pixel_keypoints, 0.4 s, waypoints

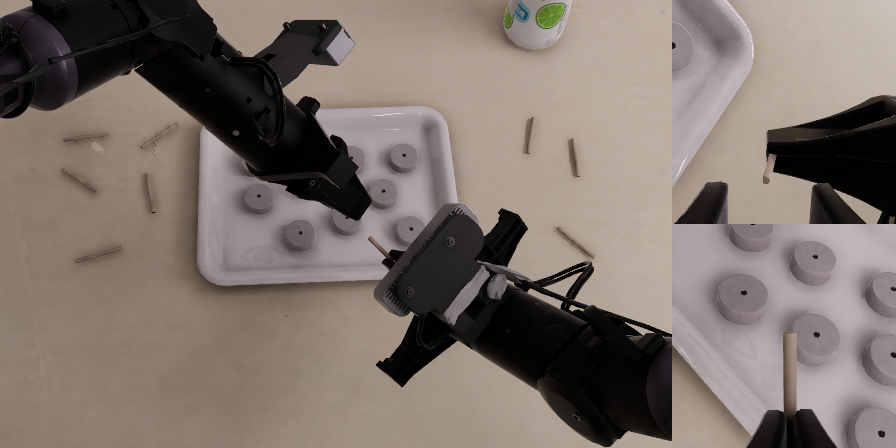R 56 37 664, -53 -28 80, 64 -75 15, 2. L 6 -24 629, 63 52 58, 52 28 -81, 30. Camera 696, 3 -42 -91

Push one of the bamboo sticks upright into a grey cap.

R658624474551542468564518467 L418349506533494502504473497
